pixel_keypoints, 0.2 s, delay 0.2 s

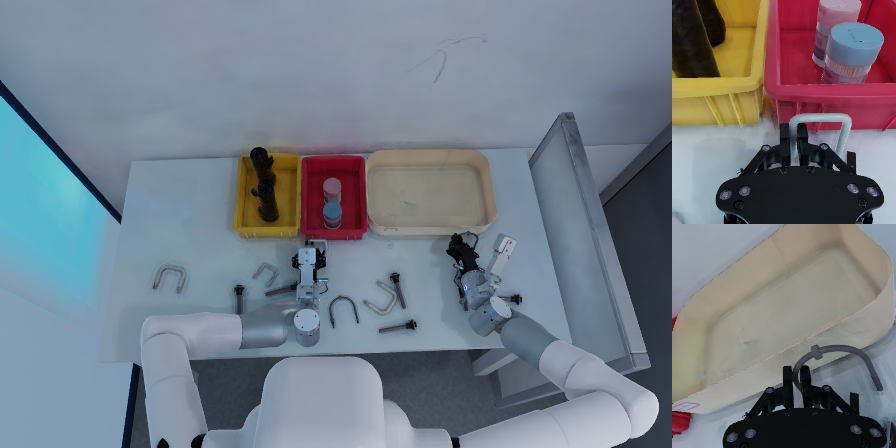R 321 40 1295, -9 -67 73, 86 31 40, 7. L -72 60 1322, -1 -74 68, 100 -1 1, 6. Camera 1262, 0 -43 -90

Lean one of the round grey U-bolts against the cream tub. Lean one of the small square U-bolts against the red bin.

R632568514616517515622521512 L474582512478529512471529512
